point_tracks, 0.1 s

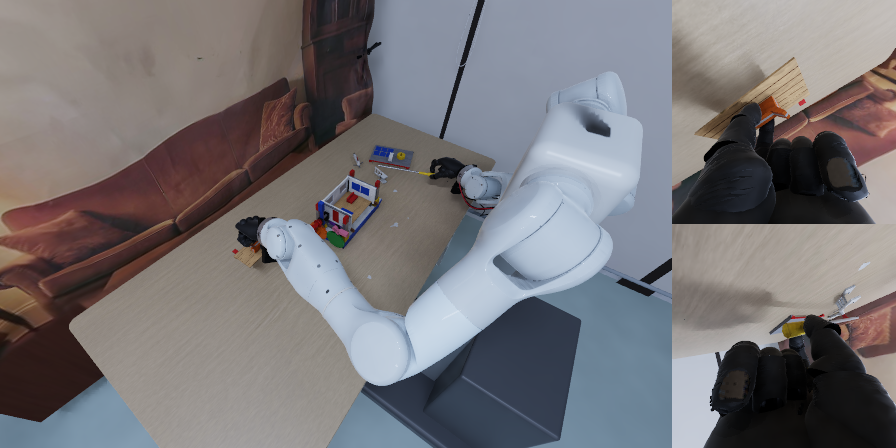R 382 -200 1217, -84 13 53, -27 74 -62, 14, tips 12 -136 186, 8 -159 187, -6 -136 119, 4 -135 105, 26 -135 103. L -228 58 906, 6 44 90, -82 -48 30, 13, tips 22 141 187, 21 165 184, -2 143 106, 14 142 90, 40 133 86. Camera 843, 0 -67 -75
0: (462.1, 167.4, 1.154)
1: (430.9, 171.7, 1.227)
2: (430.3, 177.0, 1.207)
3: (0.012, -0.136, 0.186)
4: (0.008, -0.159, 0.187)
5: (-0.006, -0.136, 0.119)
6: (0.004, -0.135, 0.105)
7: (0.026, -0.135, 0.103)
10: (247.1, 226.0, 0.798)
11: (256.1, 240.6, 0.911)
12: (264.4, 246.2, 0.901)
13: (0.022, 0.141, 0.187)
14: (0.021, 0.165, 0.184)
15: (-0.002, 0.143, 0.106)
16: (0.014, 0.142, 0.090)
17: (0.040, 0.133, 0.086)

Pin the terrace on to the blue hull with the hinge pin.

0: (462.4, 166.2, 1.159)
1: (430.8, 172.5, 1.222)
2: (430.8, 175.8, 1.210)
10: (252.9, 222.2, 0.780)
11: (263.7, 238.8, 0.891)
12: (268.8, 242.1, 0.885)
17: (0.039, 0.133, 0.086)
